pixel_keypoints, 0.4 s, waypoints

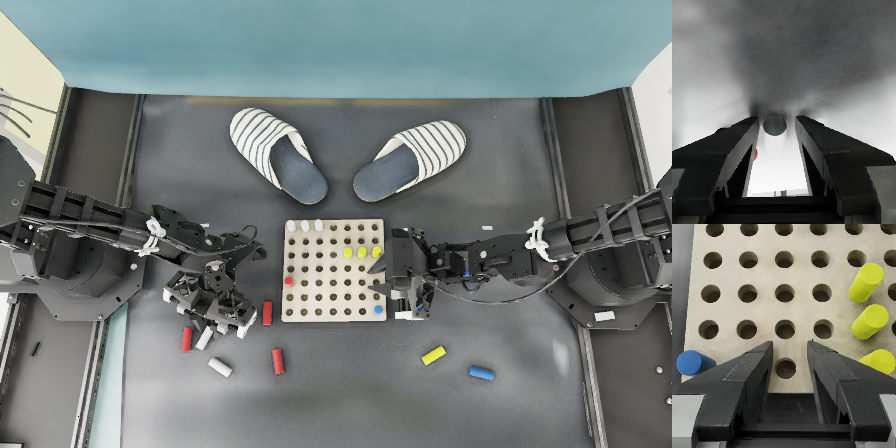R 70 99 758, -70 22 68, 0 -95 31, 21. L -225 187 752, -21 69 69, 91 40 -12, 22. Camera 783, -1 -30 -95

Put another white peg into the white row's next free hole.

R595570504540603504539565507 L373598495378660498369653495
